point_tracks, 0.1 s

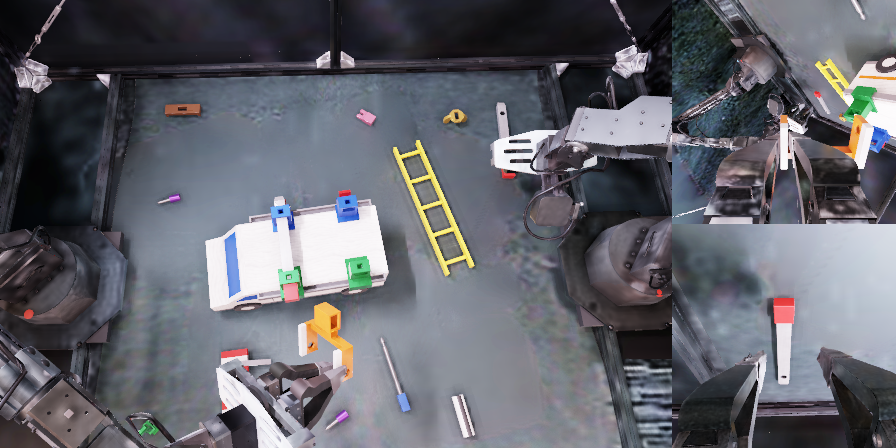R 314 -109 830, 1 8 100, -100 1 1, 37. L -1 166 543, 78 -21 59, -63 -27 73, 5. Camera 822, 1 -34 -94
0: (550.8, 142.3, 0.710)
1: (537.4, 159.7, 0.830)
2: (503.8, 160.0, 0.830)
10: (238.6, 421.6, 0.472)
11: (328.2, 367.8, 0.553)
12: (342.5, 379.1, 0.534)

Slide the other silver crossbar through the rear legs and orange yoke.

0: (551.3, 146.6, 0.725)
1: (537.7, 164.4, 0.845)
2: (504.2, 163.9, 0.845)
10: (238.5, 421.4, 0.472)
11: (329.6, 368.8, 0.551)
12: (340.8, 377.6, 0.536)
